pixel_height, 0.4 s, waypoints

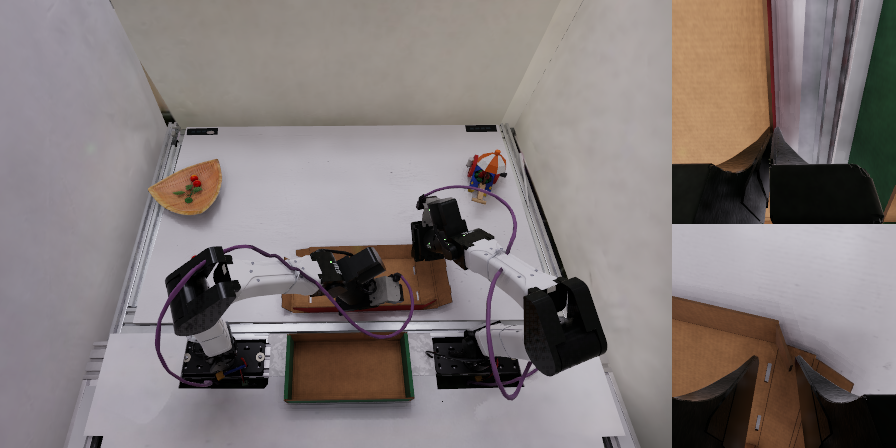R 213 903 449, -23 82 52, 97 14 22, 34. L 35 913 299, 41 91 0, 2 -1 -100, 2. Camera 937, -1 86 51, 100 1 0

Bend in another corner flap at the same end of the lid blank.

R437247081506500501499 L356305025502499498498
